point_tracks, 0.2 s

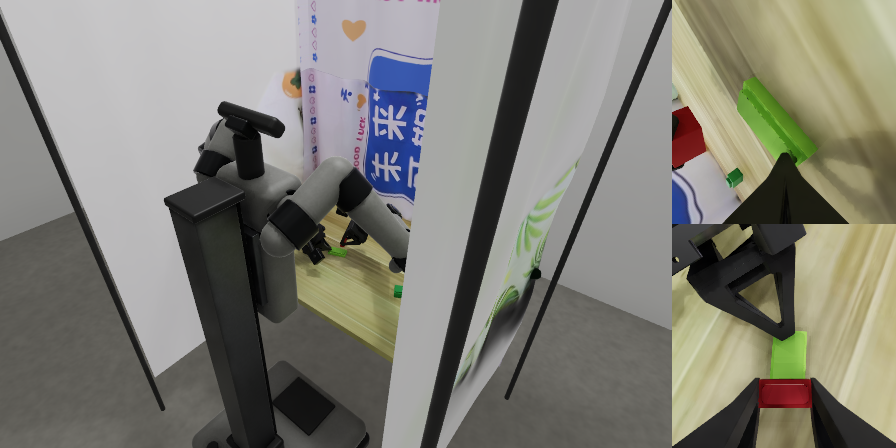R 30 57 1414, -64 51 57, 26 -56 79, 30. L -25 85 1449, 67 40 62, -70 62 35, 0. Camera 912, 0 -83 -56
0: (368.1, 222.6, 1.345)
1: (342.7, 244.4, 1.394)
2: (346.3, 236.0, 1.433)
10: (305.0, 234.7, 1.375)
11: (327.1, 249.3, 1.453)
12: (331.0, 245.9, 1.446)

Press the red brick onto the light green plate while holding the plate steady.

0: (367.2, 224.2, 1.348)
1: (342.0, 245.4, 1.399)
2: (345.3, 237.9, 1.435)
10: (304.9, 234.8, 1.374)
11: (326.6, 249.8, 1.453)
12: (330.5, 246.4, 1.446)
